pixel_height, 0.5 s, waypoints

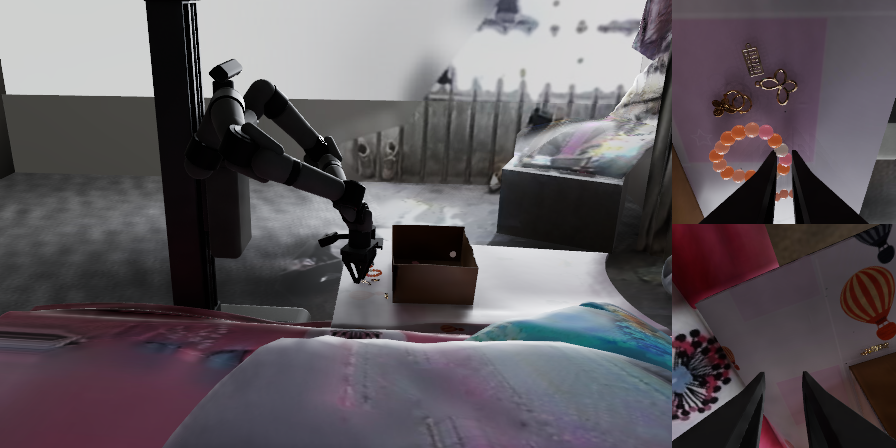R 60 716 1560, 0 100 0, 44 0 90, 27. L 87 802 1801, 0 100 -1, -99 0 11, 10. Camera 819, 0 34 94, 100 0 0

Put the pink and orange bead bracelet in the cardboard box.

R359277102499501500499 L366261043500500500493
